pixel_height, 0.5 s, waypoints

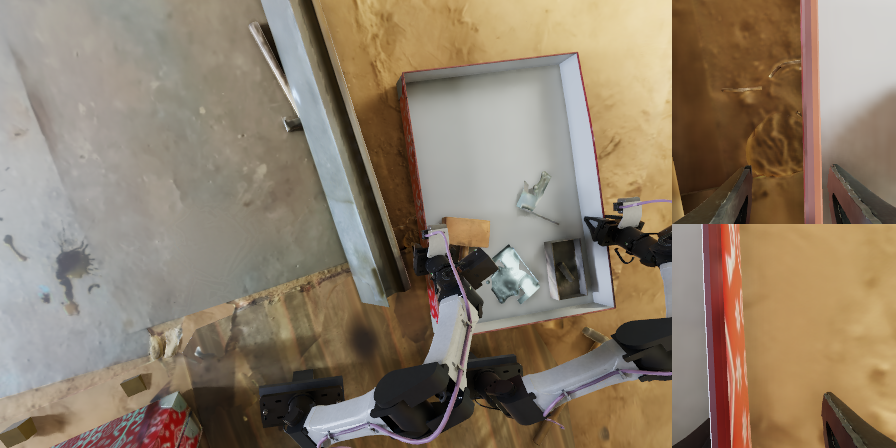R 823 867 -33, -5 90 44, 99 0 10, 40. L 304 860 -103, -11 90 42, 99 6 14, 39. Camera 904, 8 100 -5, 100 -8 0

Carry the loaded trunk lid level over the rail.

R629236145498497504501 L442266154501500496501
